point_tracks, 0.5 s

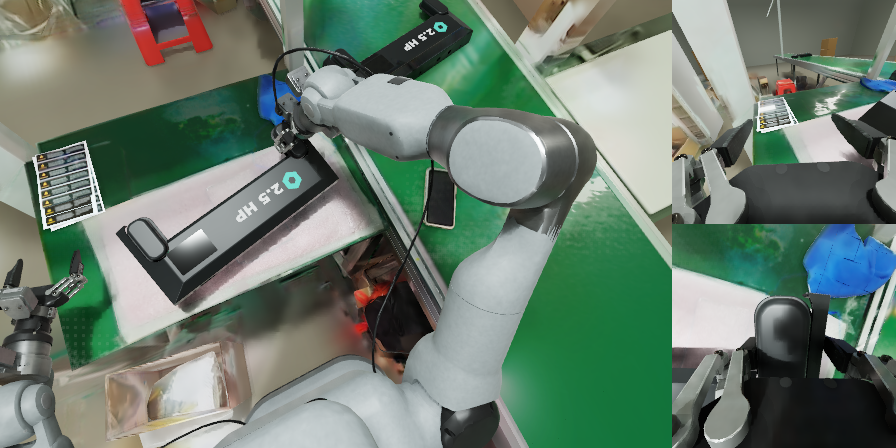R -109 -201 899, -31 7 95, 74 -60 28, 72. L -581 61 739, -21 -81 54, 98 -16 14, 100. Camera 880, 7 -35 -94
0: (302.7, 127.0, 0.785)
1: (277.3, 153.0, 0.885)
2: (306.4, 132.8, 0.912)
10: (36.8, 309.2, 0.674)
11: (82.2, 248.6, 0.747)
12: (18.1, 259.0, 0.731)

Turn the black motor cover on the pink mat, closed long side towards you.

0: (315.0, 131.5, 0.796)
1: (298.1, 149.7, 0.907)
2: (316.8, 142.6, 0.918)
